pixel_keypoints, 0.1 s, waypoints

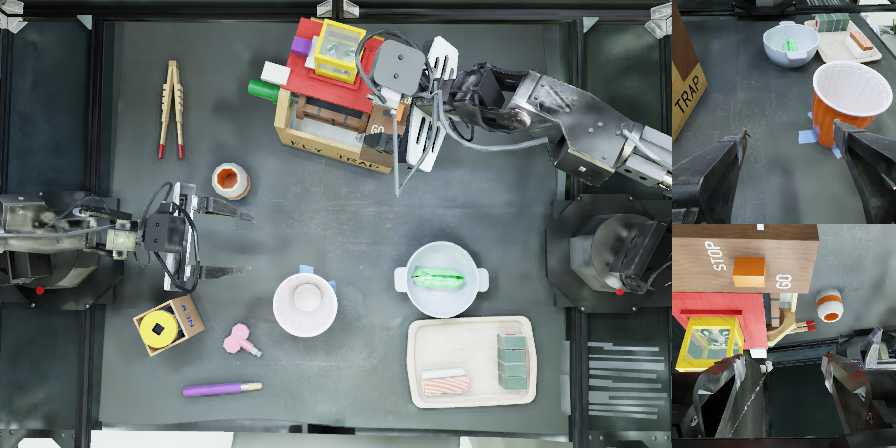R 44 -147 671, -67 -11 74, -25 97 -8, 64. L -137 30 763, 93 11 36, -7 99 -11, 64. Camera 910, 0 -6 -100

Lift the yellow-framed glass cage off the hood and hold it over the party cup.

R611266494544232492527322493
